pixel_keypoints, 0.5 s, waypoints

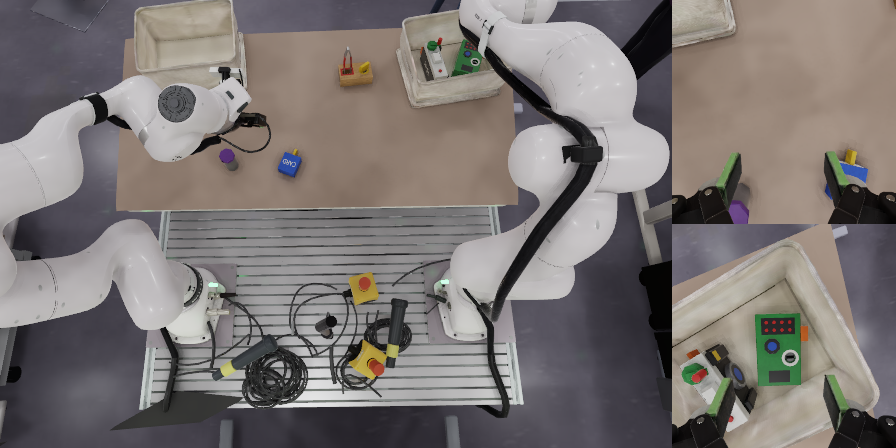R 403 -531 1075, 8 3 100, 95 31 -9, 82. L -241 -273 1068, 17 -13 98, 98 7 -16, 74. Camera 1069, -1 -28 -96

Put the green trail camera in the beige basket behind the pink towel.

done
